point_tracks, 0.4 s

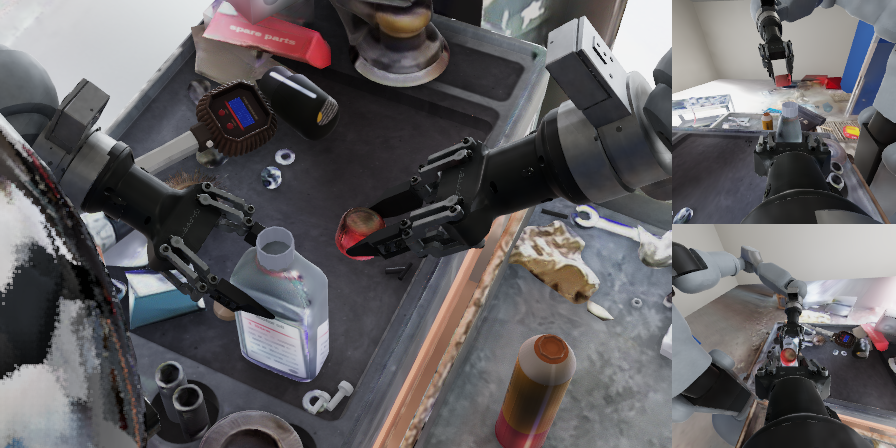R 22 6 728, -78 29 55, 22 -69 68, 37. L -52 57 822, 84 54 12, -39 73 -57, 57. Camera 790, 0 -62 -79
0: (492.8, 184.6, 0.662)
1: (355.4, 256.7, 0.708)
2: (369.8, 207.2, 0.747)
10: (166.0, 216.1, 0.807)
11: (260.4, 319.8, 0.800)
12: (295.9, 255.2, 0.843)

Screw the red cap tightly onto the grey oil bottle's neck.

0: (468.9, 171.1, 0.654)
1: (350.5, 238.6, 0.723)
2: (354.8, 220.0, 0.735)
10: (166.0, 216.7, 0.807)
11: (272.6, 298.3, 0.814)
12: (284.6, 276.6, 0.828)
